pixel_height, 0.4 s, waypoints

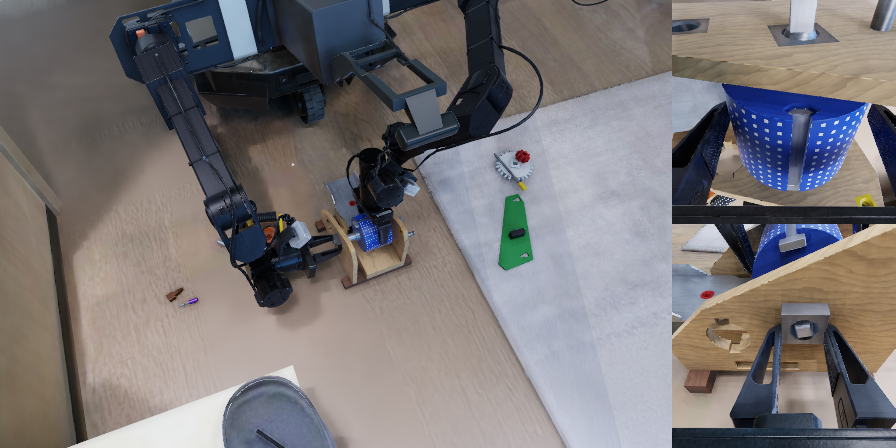R -6 1036 571, 91 17 39, 39 -1 -92, 29. L 87 1024 610, 6 96 -26, 39 -26 -88, 92. Camera 1129, 0 86 52, 100 0 0

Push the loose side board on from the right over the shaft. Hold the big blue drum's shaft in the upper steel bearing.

R335243093501501500488 L374226106501501499501
